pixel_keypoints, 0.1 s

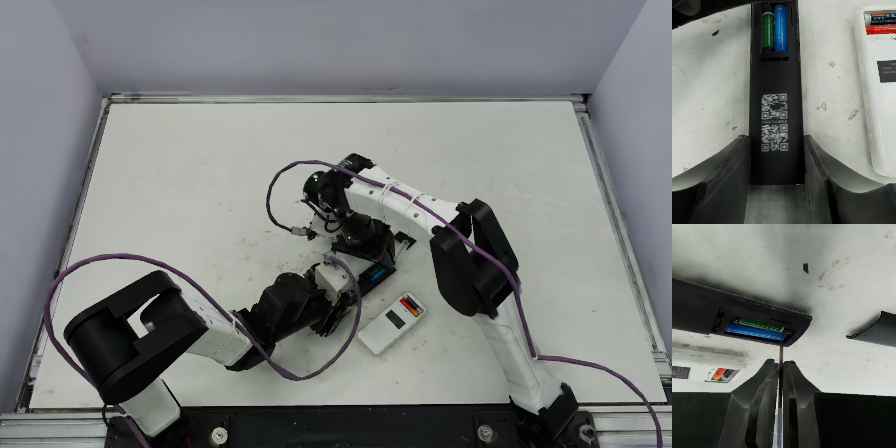R 96 72 1015, 24 51 83, 38 -83 41, 2. L 8 142 997, 69 -25 68, 63 67 -40, 40. Camera 947, 0 -51 -86

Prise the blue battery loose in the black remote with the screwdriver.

R533518526541567527543556525 L451660507502640517489618509
